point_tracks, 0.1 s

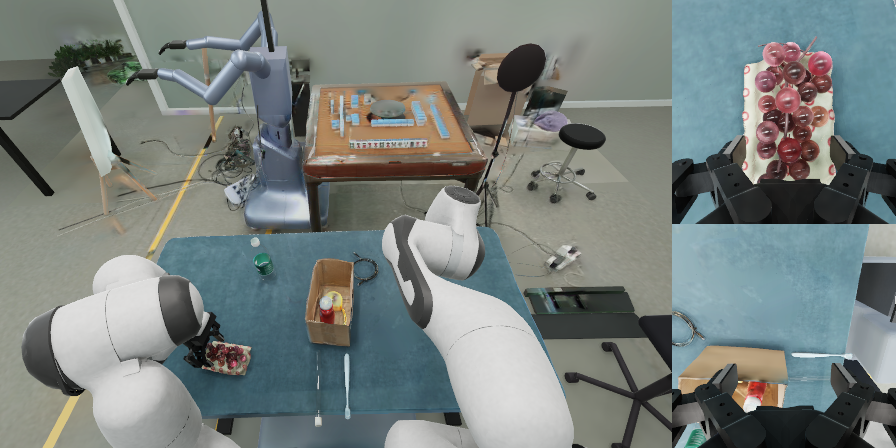R 194 169 876, -15 69 71, 3 72 -70, 85. L -383 404 1067, 36 70 62, -18 71 -69, 75. Camera 1086, -3 -69 -72
0: (425.9, 260.6, 0.791)
1: (407.0, 272.5, 0.913)
2: (414.2, 306.7, 0.840)
10: (191.8, 332.7, 0.992)
11: (208.9, 366.2, 1.034)
12: (221.5, 337.4, 1.099)

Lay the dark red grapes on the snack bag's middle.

0: (425.9, 260.6, 0.791)
1: (407.0, 272.5, 0.913)
2: (414.2, 306.8, 0.840)
10: (181.6, 324.8, 0.959)
11: (199.9, 359.6, 1.002)
12: (213.4, 330.2, 1.067)
